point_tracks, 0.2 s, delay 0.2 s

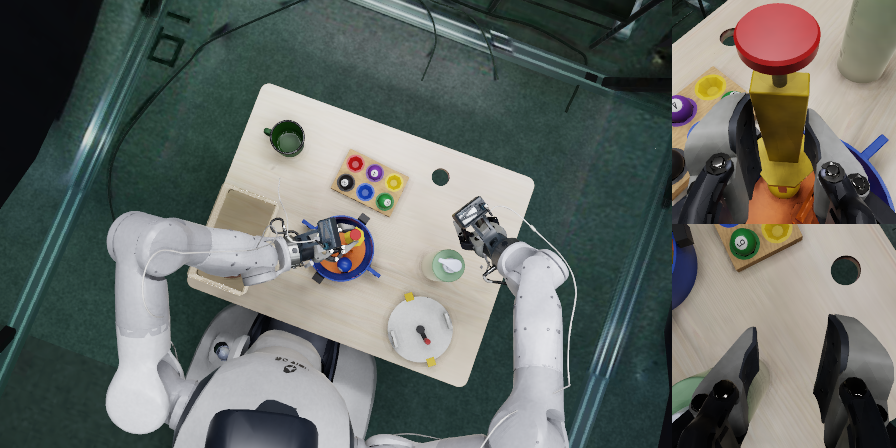R 289 -9 1294, -42 -47 78, 80 -59 8, 34. L 42 29 1351, 92 -22 32, 26 96 -7, 25. Camera 1535, 0 -8 -100
0: (496.4, 246.4, 1.201)
1: (453.4, 227.0, 1.292)
2: (472.0, 213.1, 1.296)
10: (306.6, 248.0, 1.312)
11: (356.4, 245.3, 1.349)
12: (351.4, 226.8, 1.353)

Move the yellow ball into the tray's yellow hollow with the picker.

0: (485.2, 228.9, 1.195)
1: (441.4, 209.6, 1.282)
2: (460.2, 194.7, 1.286)
10: (306.8, 247.8, 1.312)
11: (355.2, 240.0, 1.350)
12: (353.0, 231.9, 1.351)
